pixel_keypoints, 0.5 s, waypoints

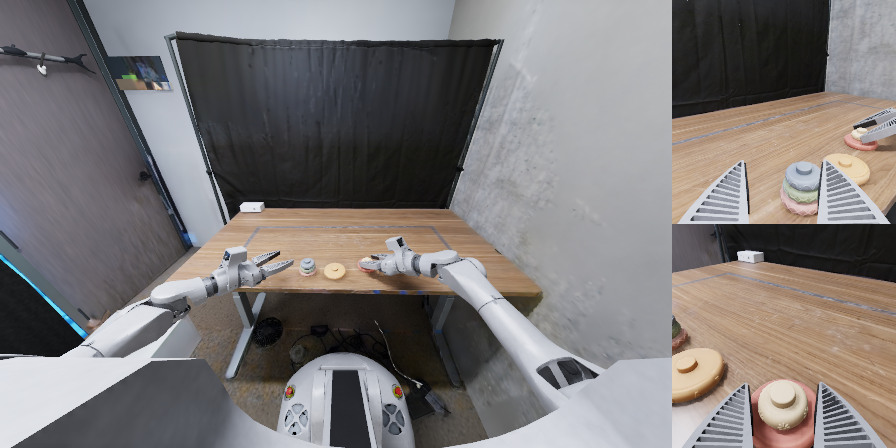R 138 157 837, -55 11 83, 77 -31 56, 67. L -201 130 737, 63 -19 75, 76 32 -56, 74. Base. Camera 588, -1 -87 -49

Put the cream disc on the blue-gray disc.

R552555503527558514535550492 L418567499456559495440541504 B500500500
